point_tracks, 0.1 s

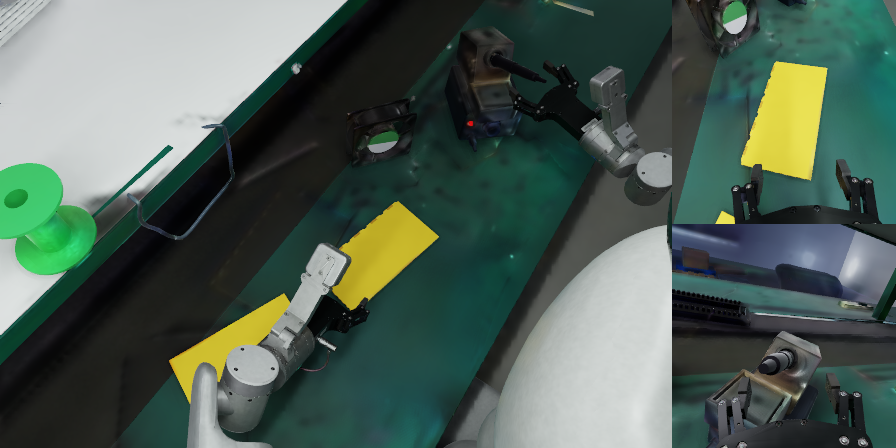R 348 -251 930, -56 -72 41, 79 -61 1, 70. L 6 107 810, 42 -32 85, 85 46 -25, 70. Camera 867, 0 -49 -87
0: (584.9, 125.4, 0.881)
1: (513.4, 97.4, 0.930)
2: (553.4, 66.3, 0.931)
10: (302.4, 331.9, 0.708)
11: (365.1, 308.3, 0.798)
12: (315.0, 279.3, 0.821)

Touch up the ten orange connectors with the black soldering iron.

0: (588.8, 129.0, 0.878)
1: (516.9, 100.8, 0.928)
2: (557.2, 69.6, 0.928)
10: (302.4, 332.0, 0.708)
11: (365.2, 308.4, 0.799)
12: (314.9, 279.3, 0.821)
